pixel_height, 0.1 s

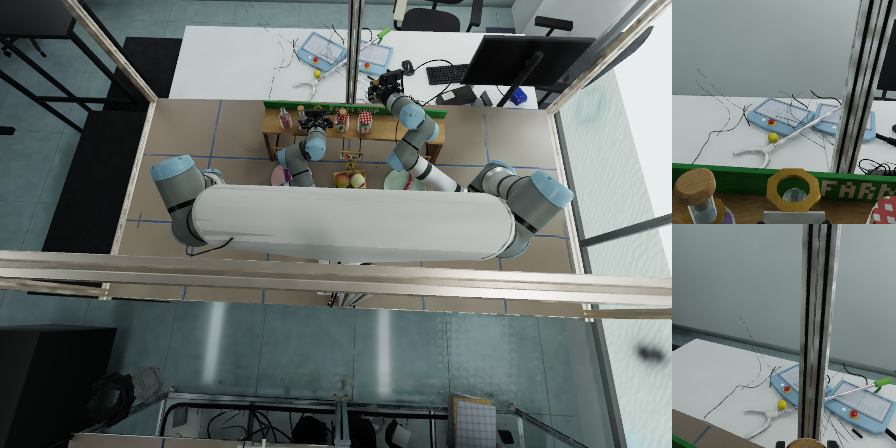R 152 996 891, -32 43 84, 93 0 36, 32. L -91 1162 857, -1 50 87, 100 0 1, 39. Camera 1540, -1 96 29, 100 1 0

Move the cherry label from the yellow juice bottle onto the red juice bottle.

R376083544500500500486 L318118395500500500487
